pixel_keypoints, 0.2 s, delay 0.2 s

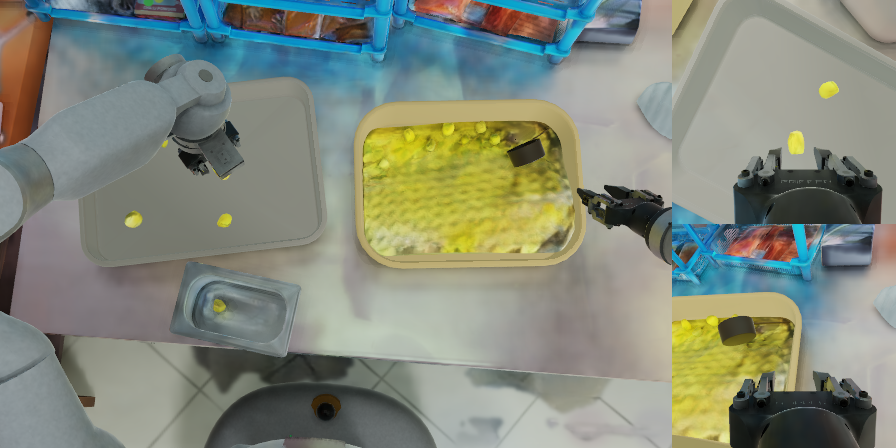R 399 -53 1288, -27 -35 90, 96 -11 25, 46. L -189 -97 1340, 0 20 98, -81 57 -12, 39. Camera 1353, 0 -20 -98

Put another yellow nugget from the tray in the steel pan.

R803488500737452500776446500 L375383518369432516401399517
